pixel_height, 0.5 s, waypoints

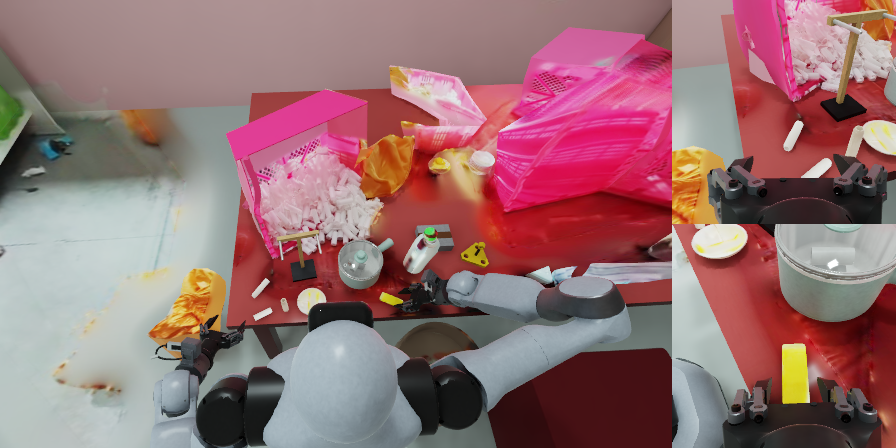R 223 1224 509, -52 82 24, 43 0 90, 53. L -320 1109 397, 19 56 81, 98 -3 -21, 90. Camera 1256, 0 83 56, 100 0 0

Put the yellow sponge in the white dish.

R393300013500500500499
